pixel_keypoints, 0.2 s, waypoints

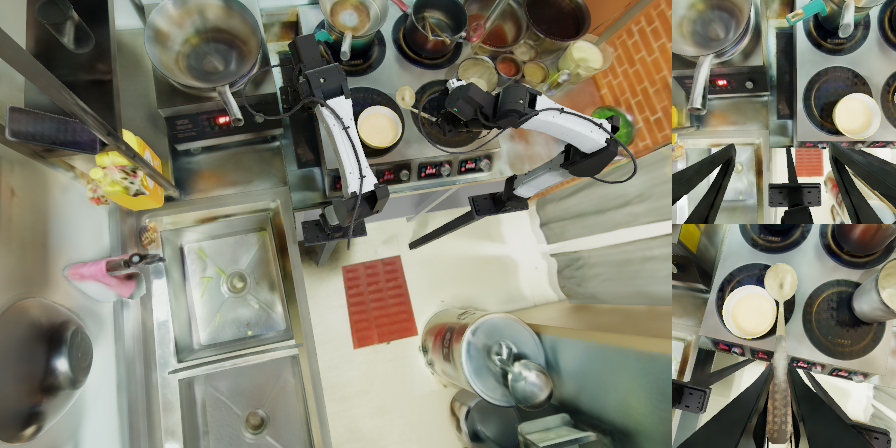R 301 -295 922, -30 -25 92, 91 -35 21, 16. L -70 -314 830, -17 -23 96, 98 -16 14, 98. Camera 1382, 10 -23 -97

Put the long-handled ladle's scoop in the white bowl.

R617360520587363518592359515
